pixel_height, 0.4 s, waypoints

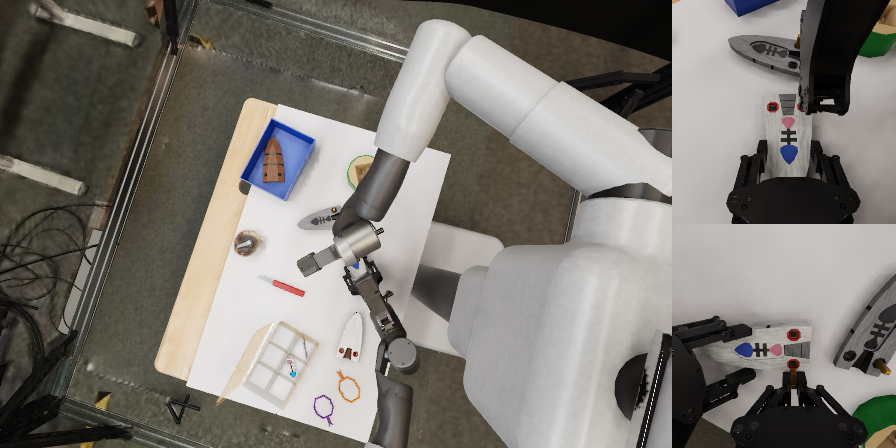R 37 859 1, 0 100 0, -48 0 88, 6. L 47 878 -58, -36 63 69, 89 -1 46, 49. Camera 927, -1 100 6, 100 1 0

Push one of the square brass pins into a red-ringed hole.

R352244064501500499494 L356266048500500500460
